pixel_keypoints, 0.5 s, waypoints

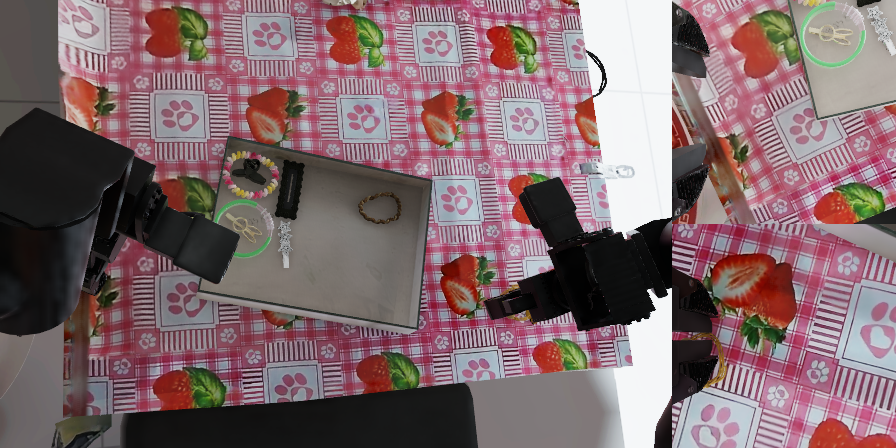R 237 111 923, -24 22 95, 91 -28 29, 7. L -247 18 738, -23 22 95, -37 88 -29, 59. Camera 858, 23 -22 -95

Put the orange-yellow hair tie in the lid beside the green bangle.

R713604501661623502673616500 L228486480225578480265468486
